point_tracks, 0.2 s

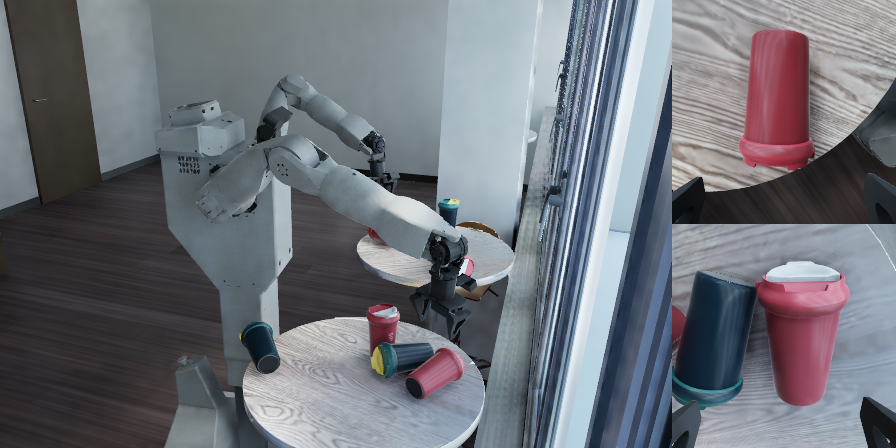R 239 241 1399, -4 89 45, 63 38 -68, 89. L 175 -96 2316, 12 98 13, -80 17 -57, 89. Base. Head 0 32. Camera 871, 0 -94 -34
0: (443.2, 282.8, 1.345)
1: (420.4, 314.5, 1.437)
2: (454.8, 337.3, 1.362)
10: (377.3, 168.8, 2.300)
11: (369.9, 201.5, 2.285)
12: (391.1, 197.3, 2.347)
base: (0.000, 0.000, 0.000)
head: (0.000, 0.558)

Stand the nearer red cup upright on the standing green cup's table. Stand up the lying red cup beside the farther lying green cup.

0: (443.3, 282.9, 1.344)
1: (420.7, 314.9, 1.435)
2: (455.1, 337.5, 1.360)
10: (377.3, 170.4, 2.302)
11: (369.8, 203.0, 2.287)
12: (391.0, 198.8, 2.349)
